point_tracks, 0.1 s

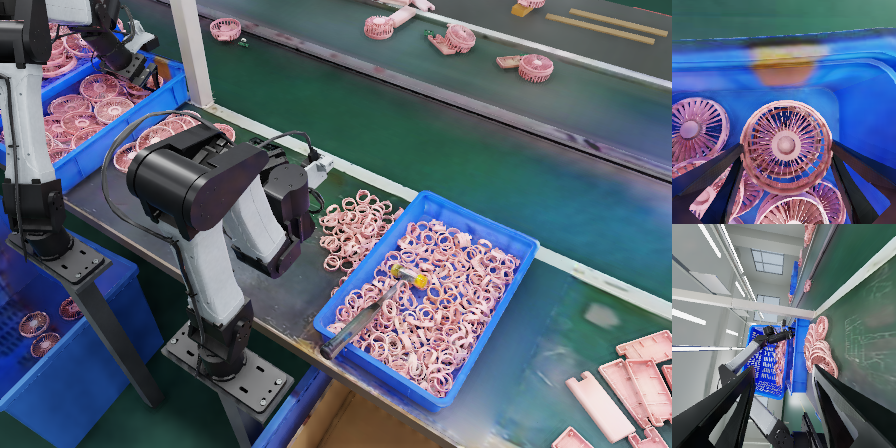R -135 -121 914, -40 -69 60, 13 60 79, 62. L -480 -348 1265, 21 34 92, 86 38 -34, 88. Camera 775, 0 -66 -75
0: (283.2, 201.2, 0.842)
1: (254.7, 139.6, 0.882)
2: (266.0, 172.2, 0.947)
10: (112.7, 51.6, 1.155)
11: (158.4, 89.6, 1.246)
12: (126.4, 76.9, 1.283)

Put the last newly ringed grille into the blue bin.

0: (283.2, 201.1, 0.842)
1: (254.7, 139.6, 0.882)
2: (266.0, 172.1, 0.947)
10: (112.7, 52.9, 1.155)
11: (156.6, 90.4, 1.248)
12: (128.1, 79.3, 1.281)
